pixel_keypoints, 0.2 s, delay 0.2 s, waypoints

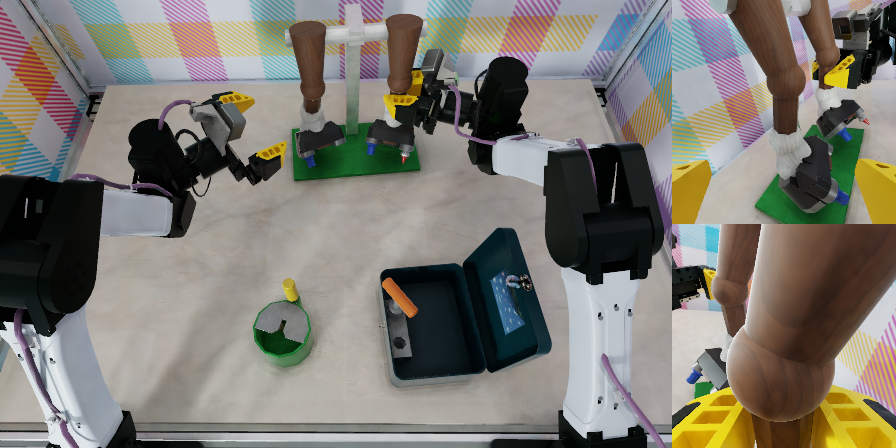R 99 -229 749, -94 -30 18, 34 -90 27, 28. L -120 -165 721, 80 -54 26, 59 78 -20, 94. Camera 701, -2 -49 -87

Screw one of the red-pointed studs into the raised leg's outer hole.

R625327497555304502559289490 L367405509449392509410315510
